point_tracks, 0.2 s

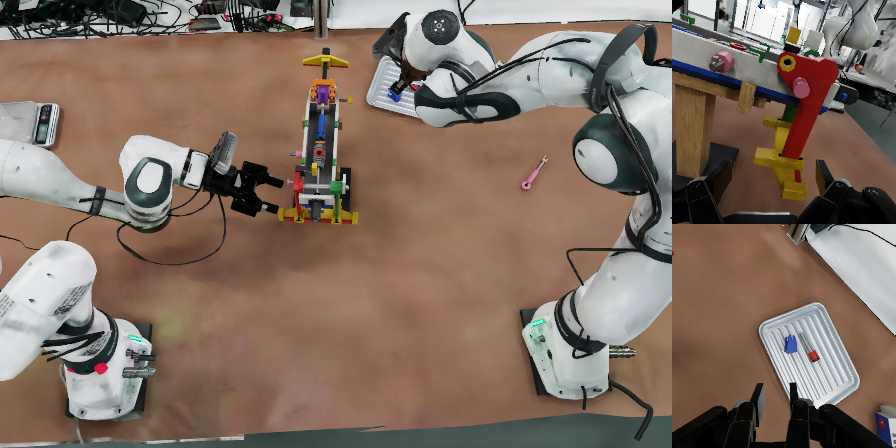R 177 -361 1291, -6 0 100, 66 -75 4, 29. L -130 -63 1199, 93 29 22, -6 71 -70, 84. Camera 1221, 0 -43 -90
0: (416.5, 65.4, 1.171)
1: (400.0, 87.3, 1.290)
2: (412.8, 73.0, 1.292)
10: (229.9, 181.6, 1.173)
11: (277.2, 212.6, 1.163)
12: (283.0, 182.7, 1.236)

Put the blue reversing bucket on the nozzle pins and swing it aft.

0: (415.9, 62.6, 1.214)
1: (397.9, 87.0, 1.330)
2: (410.9, 74.1, 1.336)
10: (229.9, 181.6, 1.173)
11: (277.2, 212.7, 1.163)
12: (283.1, 182.6, 1.236)
